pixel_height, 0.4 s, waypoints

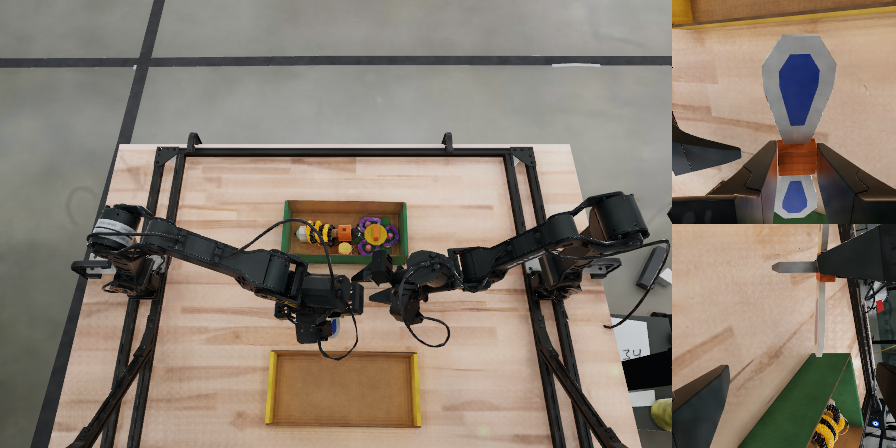R 51 948 274, -86 51 1, -49 -83 26, 80. L -15 942 227, 43 90 -1, -90 43 4, 20. Camera 1047, -1 91 41, 100 1 0

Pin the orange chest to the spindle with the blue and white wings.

R365288099500500500501 L326312121501501504480
